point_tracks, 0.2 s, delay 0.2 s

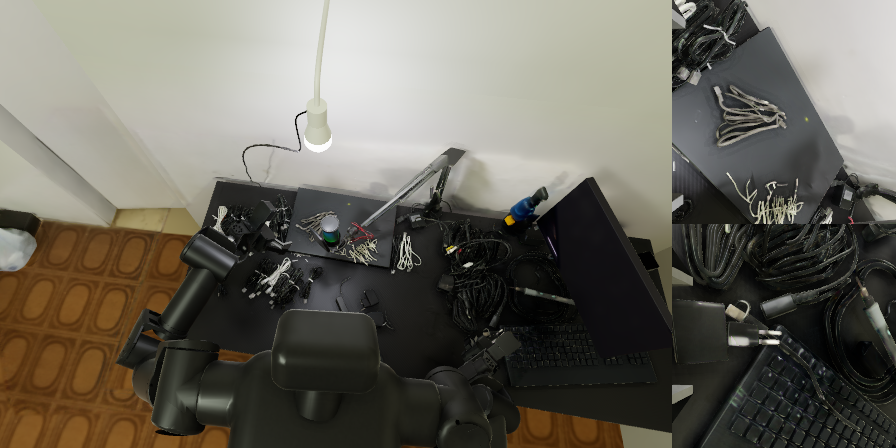R 434 373 1156, 44 2 90, 61 73 -31, 73. L -167 21 1199, 53 -12 84, 64 71 -30, 107. Camera 1261, 2 -41 -91
0: (478.3, 362.6, 1.048)
1: (471.6, 337.5, 1.170)
2: (494.5, 363.7, 1.141)
10: (253.9, 236.6, 1.099)
11: (294.1, 245.8, 1.180)
12: (269.3, 216.5, 1.219)

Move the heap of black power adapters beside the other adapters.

0: (477.6, 360.2, 1.067)
1: (475.7, 341.1, 1.183)
2: (488.7, 355.8, 1.166)
10: (253.9, 236.5, 1.098)
11: (294.1, 245.7, 1.180)
12: (269.4, 216.4, 1.219)
